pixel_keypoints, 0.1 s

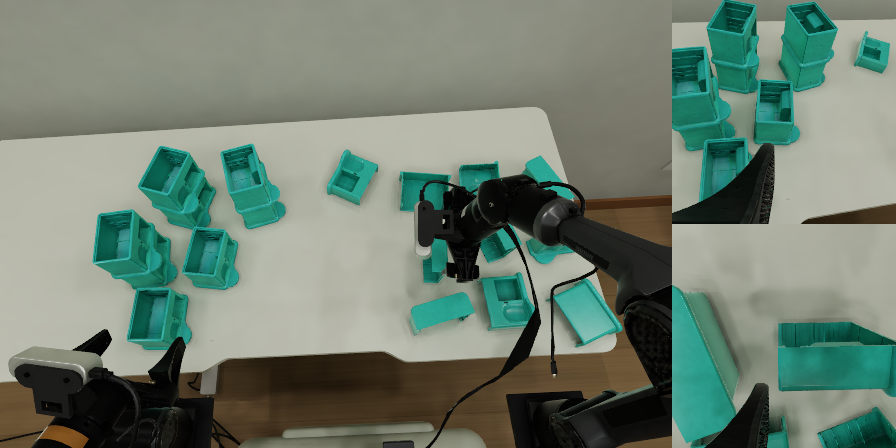R 200 35 754, -13 33 94, 3 -94 33, 100. L -256 158 542, 17 -54 82, 98 4 -18, 100. Camera 852, -4 -40 -91

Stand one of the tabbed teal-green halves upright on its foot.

R630510549605586543602495541
